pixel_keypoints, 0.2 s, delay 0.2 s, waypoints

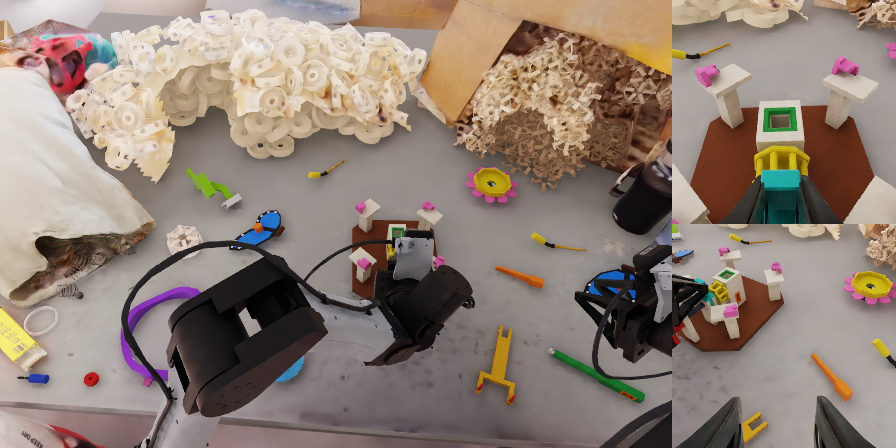R 359 96 632, -49 -34 80, 85 -41 34, 37. L 115 59 798, 3 -52 85, 100 4 -1, 17. Camera 752, 0 -62 -78

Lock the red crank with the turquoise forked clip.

R850672499742618498770587501 L568634528568571529550568527
